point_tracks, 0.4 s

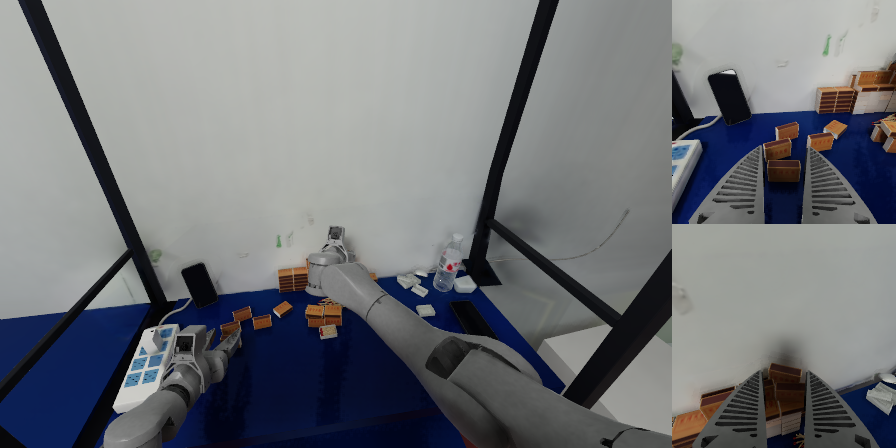R 20 96 904, 14 -2 99, 99 9 -14, 56. L -293 291 717, -3 -7 100, 100 -1 3, 55. Base. Camera 685, 1 -87 -49
0: (337.0, 257.8, 0.785)
1: (330.8, 251.5, 0.909)
2: (353.2, 253.8, 0.899)
10: (204.8, 359.7, 0.597)
11: (239.6, 333.7, 0.718)
12: (210.8, 334.4, 0.716)
base: (0.000, 0.000, 0.000)

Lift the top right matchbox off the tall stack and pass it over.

0: (336.7, 256.3, 0.788)
1: (330.3, 249.9, 0.912)
2: (352.8, 252.2, 0.901)
10: (204.9, 359.6, 0.597)
11: (240.0, 333.7, 0.718)
12: (210.3, 334.4, 0.716)
